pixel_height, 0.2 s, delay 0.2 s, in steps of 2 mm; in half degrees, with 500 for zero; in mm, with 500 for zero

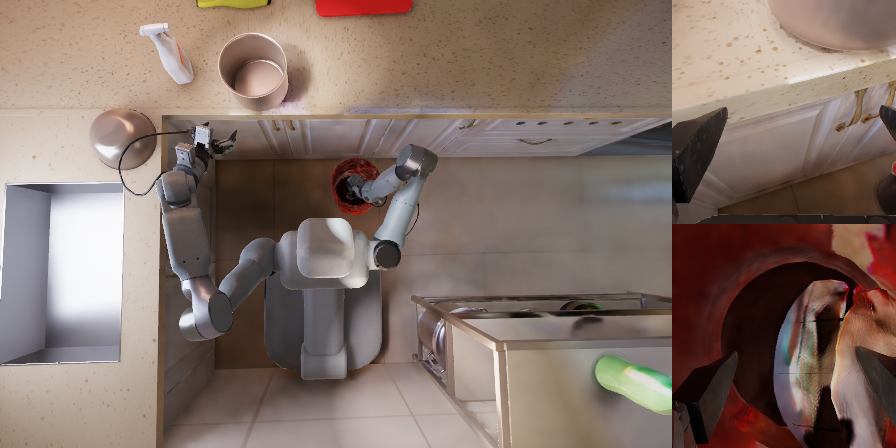R 159 1784 322, -21 96 20, 69 0 72, 78. L -323 1099 398, 23 57 79, 96 -2 -27, 93. Camera 1942, 4 100 8, 100 -4 0

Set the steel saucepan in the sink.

R355187123500500500501 L214103457501508498467
